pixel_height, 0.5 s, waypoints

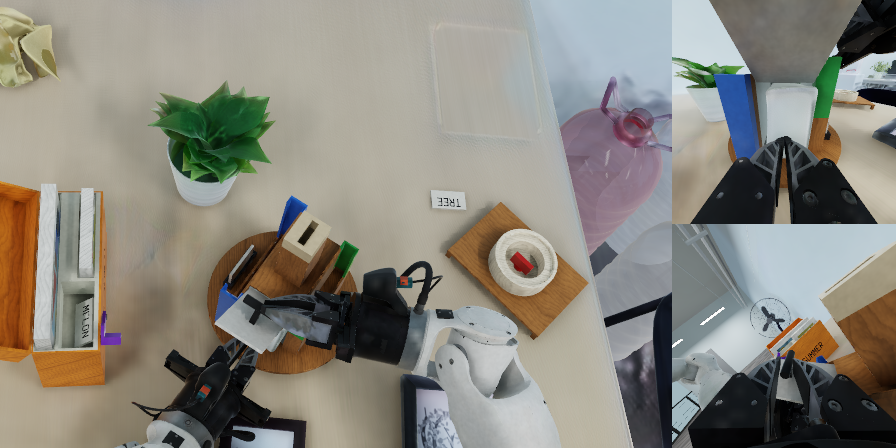R 112 982 398, -99 2 17, 14 65 75, 15. L 98 1112 409, 50 21 84, 86 -1 -51, 0. Camera 1170, 17 87 47, 98 -19 0

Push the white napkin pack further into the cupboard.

R274313188500500500485 L258333059500500500500
